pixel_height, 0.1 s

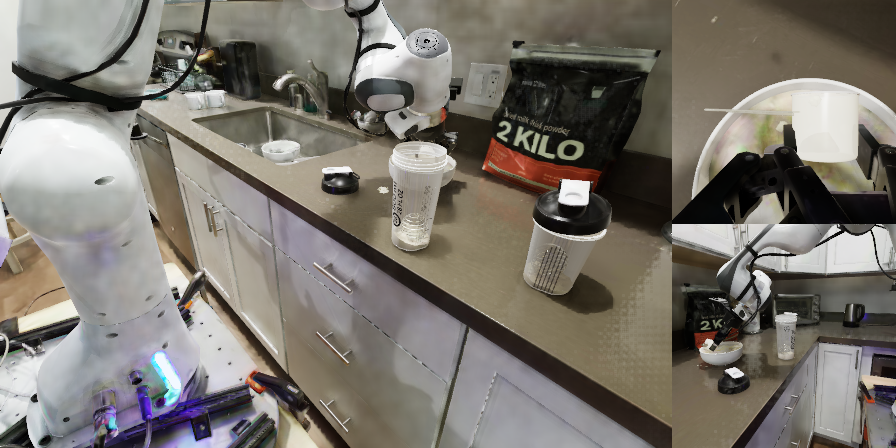R 230 316 870, 23 79 57, 93 -1 -36, 45. Camera 387, 0 51 86, 100 1 0

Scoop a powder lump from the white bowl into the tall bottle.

R427152088508475499459
